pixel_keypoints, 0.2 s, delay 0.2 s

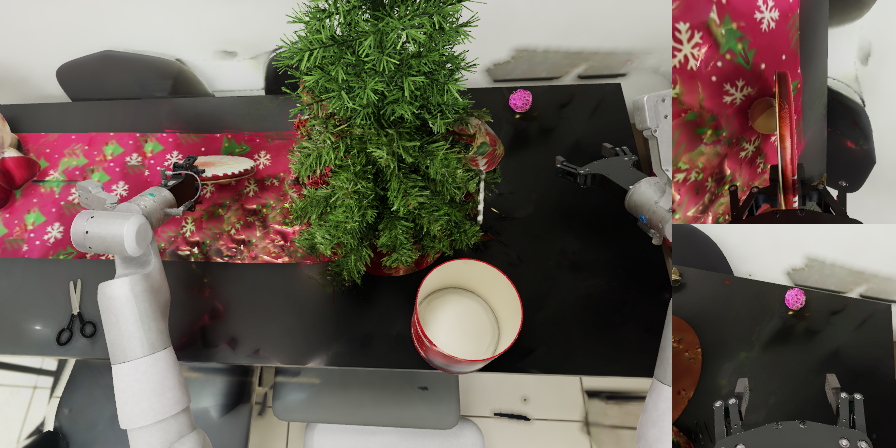R 404 -107 750, -13 -50 85, 96 -27 -1, 71. L -256 -85 862, 18 -38 91, 0 -92 -39, 15. Camera 856, -11 -40 -91

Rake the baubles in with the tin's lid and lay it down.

L329471498361430501362445495
